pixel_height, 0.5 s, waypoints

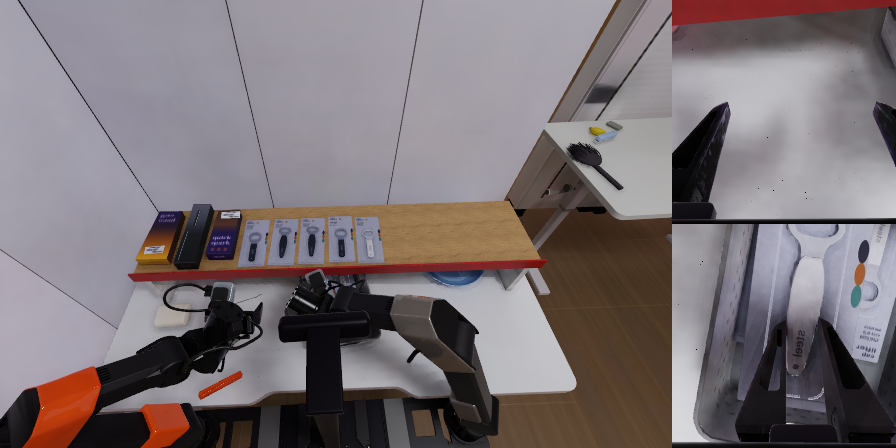R -34 752 348, -13 83 55, 92 -10 37, 19. L -239 701 333, 4 58 81, 100 0 -5, 92. Camera 840, -1 77 64, 100 1 0

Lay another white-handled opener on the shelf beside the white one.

R371328133503503506481 L242305139500500500501
